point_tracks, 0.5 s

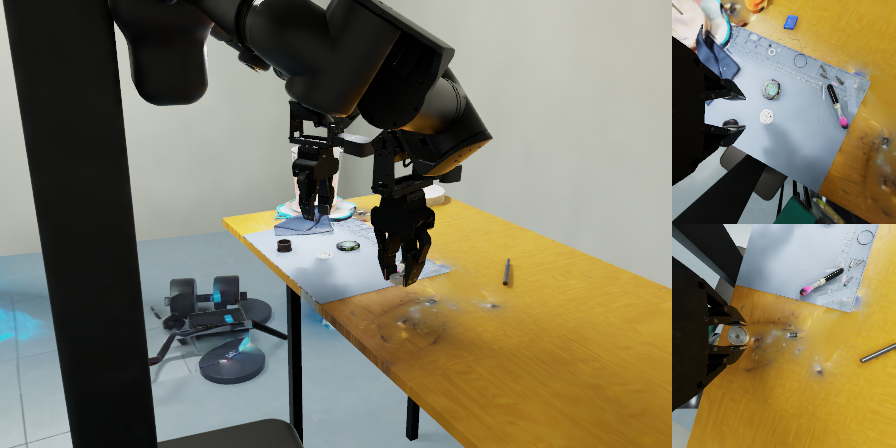R 103 81 1009, 0 94 33, 71 24 -67, 31. L -40 -24 1283, 0 95 32, -59 26 -77, 41. Camera 490, 0 -94 -33
0: (402.9, 202.9, 0.969)
1: (387.9, 269.9, 1.026)
2: (412.8, 279.2, 0.992)
10: (315.9, 154.0, 1.245)
11: (307.3, 215.7, 1.260)
12: (325.5, 208.3, 1.307)

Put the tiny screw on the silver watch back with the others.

0: (382.5, 199.9, 1.008)
1: (370.7, 265.8, 1.060)
2: (390.0, 272.2, 1.035)
10: (312.0, 122.1, 1.261)
11: (306.9, 184.5, 1.271)
12: (325.0, 176.2, 1.327)
